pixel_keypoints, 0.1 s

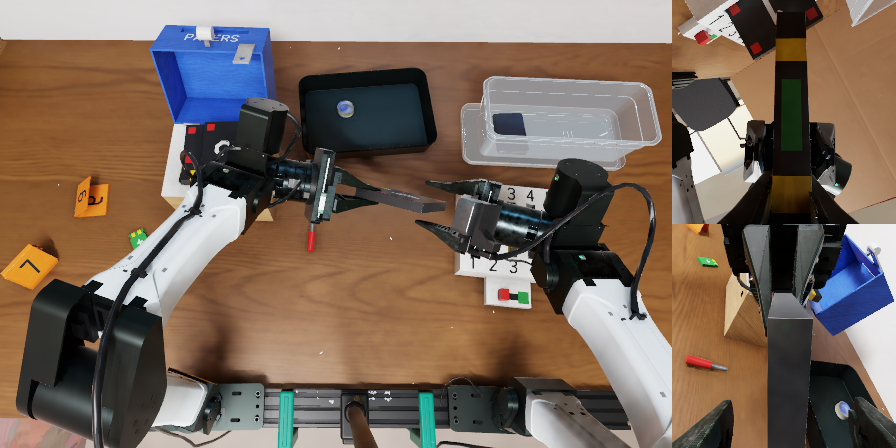R 134 -28 611, -90 -27 33, 20 -95 -23, 54. L 52 -44 622, 96 14 24, 19 -96 -18, 14. Camera 786, 0 -32 -95

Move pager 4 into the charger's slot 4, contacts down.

R675509507583514510596436511 L455435501537446503534465499
